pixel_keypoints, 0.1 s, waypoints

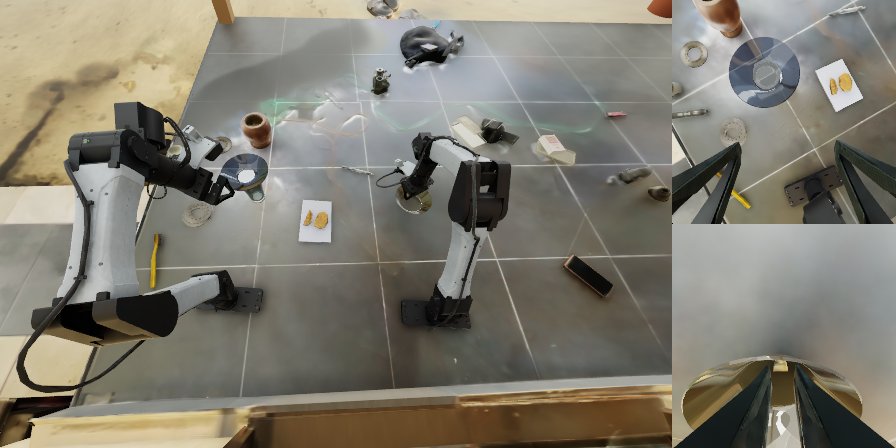R 276 -108 882, -5 47 88, 87 -41 27, 26. L -306 -98 587, 18 3 98, 90 41 -18, 98. Camera 750, 3 -45 -89

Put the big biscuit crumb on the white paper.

R583427500568460504575454499 L338424500400456500359428501
